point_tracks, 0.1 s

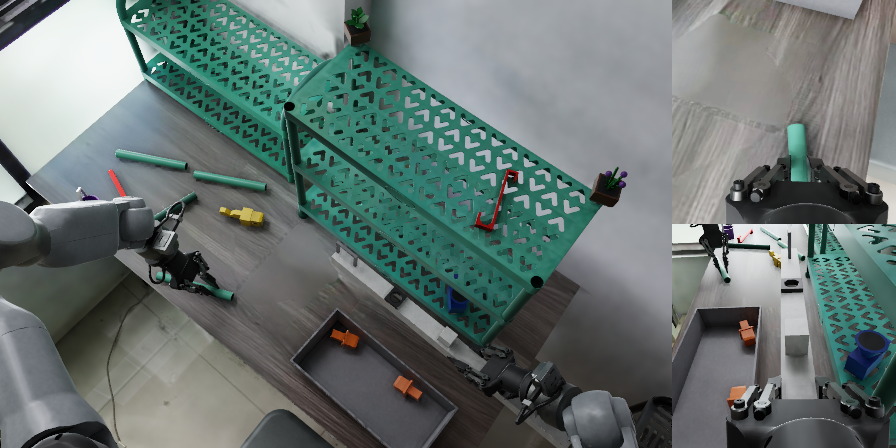R 234 249 1191, -58 -18 80, 66 -67 33, 34. L -270 151 1374, 47 53 70, -35 85 -40, 19. Camera 1320, 0 -43 -90
0: (506.2, 376.0, 1.095)
1: (448.4, 363.1, 1.182)
2: (465.1, 342.4, 1.200)
10: (179.9, 265.7, 1.290)
11: (211.2, 299.4, 1.366)
12: (218.6, 284.0, 1.382)

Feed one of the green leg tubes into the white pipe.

0: (506.3, 375.9, 1.095)
1: (453.8, 356.5, 1.187)
2: (460.0, 348.8, 1.194)
10: (180.2, 265.0, 1.289)
11: (213.4, 294.9, 1.369)
12: (217.2, 286.9, 1.377)
